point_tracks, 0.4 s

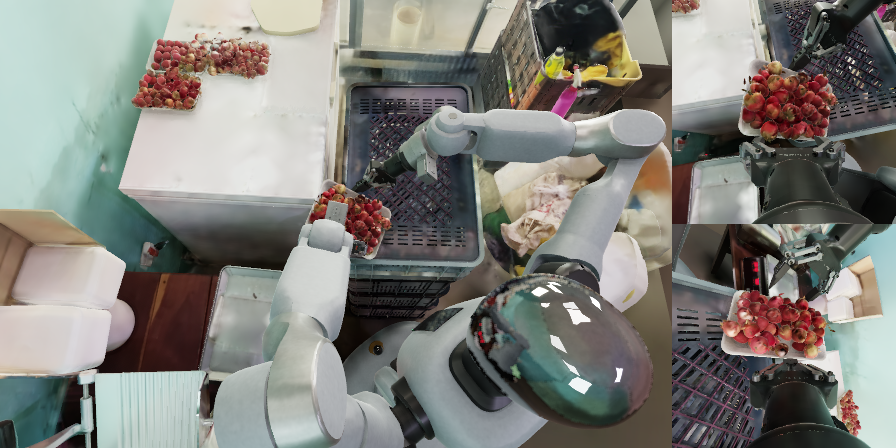R 43 -85 1052, -71 39 58, -70 -40 -59, 0. L 9 48 1012, 10 2 100, 97 21 -10, 98. Camera 1305, 0 -38 -93
0: (388.3, 170.5, 0.982)
1: (354.9, 193.6, 1.058)
2: (349.8, 190.2, 1.046)
10: (334.9, 244.4, 0.892)
11: (362.3, 247.8, 1.006)
12: (317.2, 237.8, 1.017)

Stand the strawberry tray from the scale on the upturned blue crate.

0: (407.5, 162.9, 0.989)
1: (372.6, 185.3, 1.065)
2: (367.7, 181.6, 1.053)
10: (352.7, 226.9, 0.905)
11: (379.5, 232.6, 1.016)
12: (335.5, 220.5, 1.032)
